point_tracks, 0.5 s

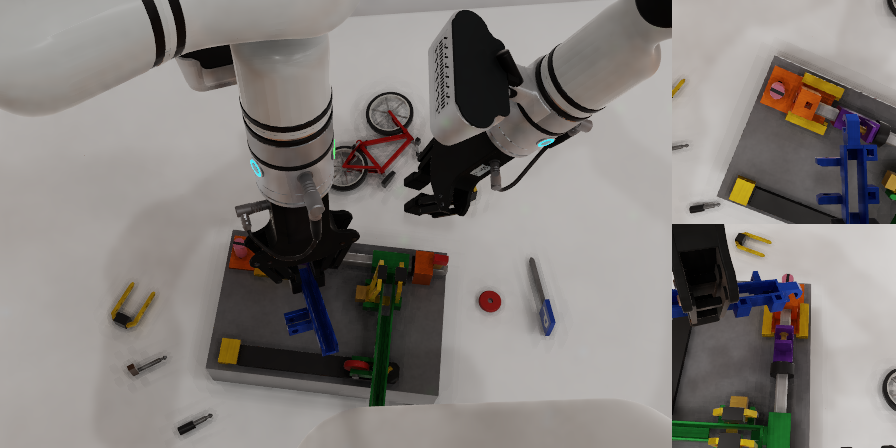R 81 -31 730, -46 36 81, 3 -91 42, 21. L -26 45 643, 2 57 82, 96 -25 14, 14. Camera 753, 0 -43 -91
0: (495.6, 137.4, 0.632)
1: (418.5, 211.7, 0.721)
2: (417.9, 174.3, 0.738)
10: (296.5, 191.6, 0.545)
11: (324.6, 270.4, 0.646)
12: (287.0, 280.5, 0.641)

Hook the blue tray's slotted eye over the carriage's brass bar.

0: (495.4, 137.3, 0.632)
1: (418.3, 210.9, 0.721)
2: (417.7, 174.6, 0.738)
10: (296.6, 199.6, 0.552)
11: (311.6, 287.0, 0.647)
12: (288.7, 285.8, 0.647)
